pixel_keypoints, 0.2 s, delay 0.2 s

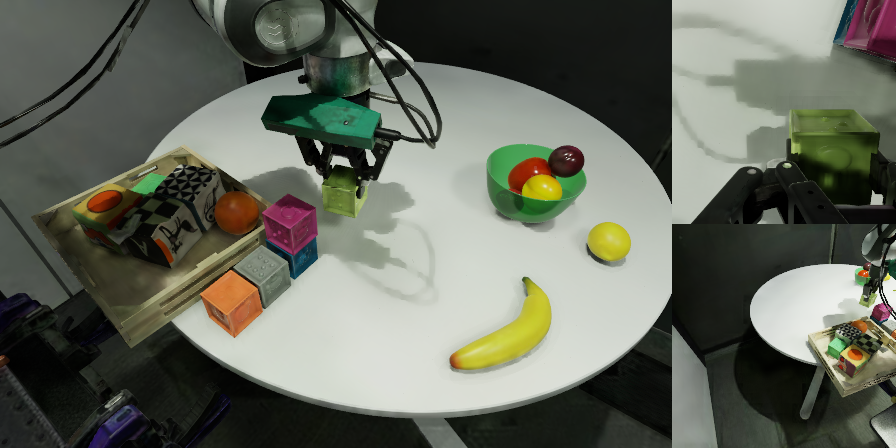R 13 -56 638, 4 71 70, -92 -25 31, 49. Camera 492, -3 -73 -69

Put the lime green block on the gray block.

R472244325489386354469378339
